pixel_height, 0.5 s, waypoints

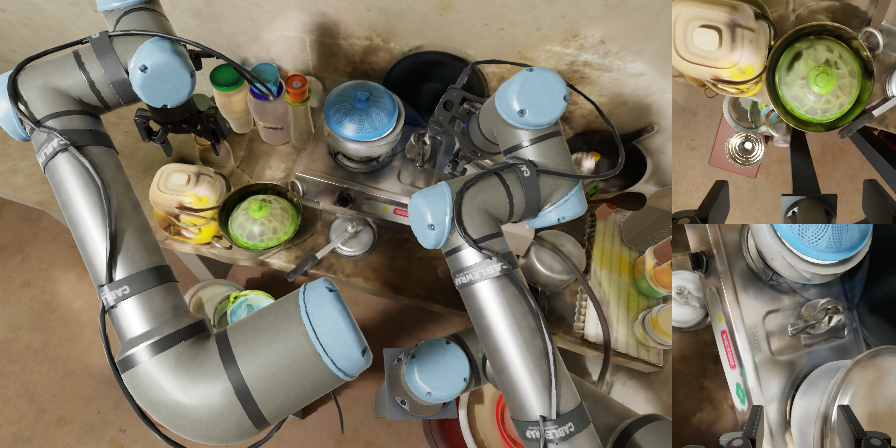R 233 640 497, -2 89 45, 50 -38 78, 52. L -281 617 483, -1 100 -6, 100 1 2, 87. Camera 1046, -1 88 47, 100 1 0

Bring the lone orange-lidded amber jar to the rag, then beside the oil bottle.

R523117401474490477500 L194153429500500500500
